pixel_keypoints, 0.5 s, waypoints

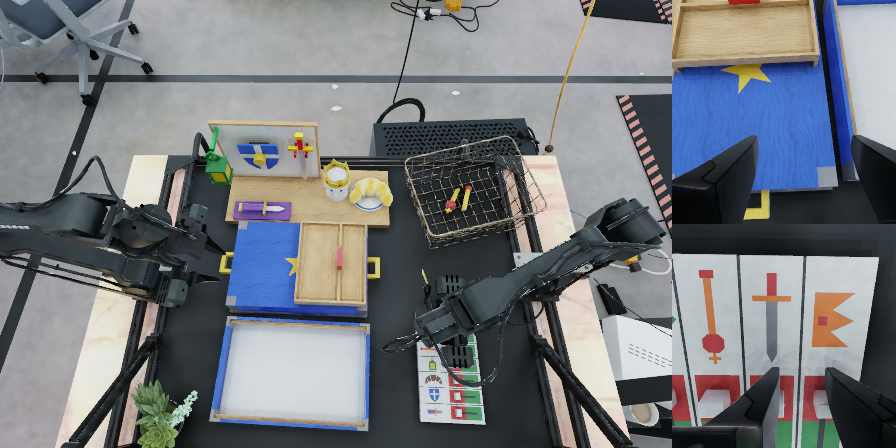R 250 235 857, 0 42 91, 4 -91 42, 24. L -234 81 734, 66 36 66, -8 91 -41, 50. Camera 910, 0 -42 -91

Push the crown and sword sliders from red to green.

R643640503626673501623638504 L323532500378590498385535502
